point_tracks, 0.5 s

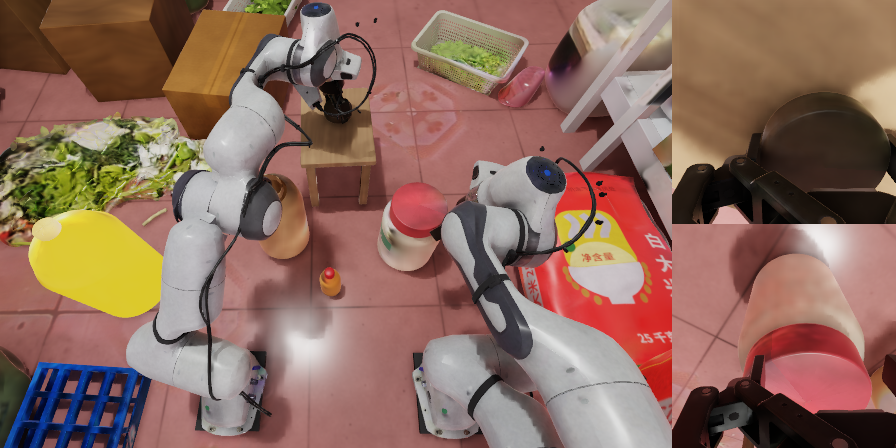R 275 2 883, -15 23 96, -81 53 -25, 88. L 3 -346 1107, 14 40 91, -49 -76 42, 87. Camera 1107, -2 -46 -89
0: (471.9, 212.0, 0.767)
1: (462.9, 213.3, 0.896)
2: (430.8, 236.3, 0.870)
10: (331.1, 83.4, 0.998)
11: (328.7, 101.9, 1.129)
12: (345.8, 123.8, 1.085)

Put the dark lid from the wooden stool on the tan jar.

0: (471.9, 212.1, 0.767)
1: (463.0, 213.3, 0.896)
2: (430.8, 236.4, 0.870)
10: (322.2, 79.5, 0.944)
11: (320.8, 104.7, 1.065)
12: (336.2, 116.4, 1.041)
